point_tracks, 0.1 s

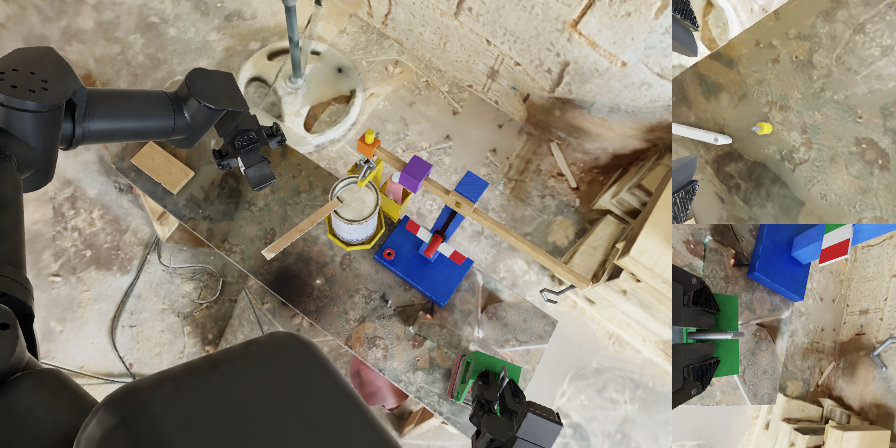R 294 287 804, 26 -40 88, 93 34 -12, 12. L -186 -154 1016, -2 15 99, -90 43 -8, 82. Camera 995, 0 -36 -93
0: (501.9, 435.2, 0.698)
1: (488.4, 377.7, 0.805)
2: (505.6, 384.6, 0.802)
10: (245.7, 139.3, 0.897)
11: (235.1, 166.3, 1.012)
12: (275.7, 147.8, 1.020)

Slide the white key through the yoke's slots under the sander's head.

0: (501.9, 435.1, 0.698)
1: (491.7, 378.9, 0.805)
2: (502.4, 383.1, 0.802)
10: (241.7, 144.8, 0.912)
11: (228.9, 165.3, 1.027)
12: (270.2, 149.9, 1.035)
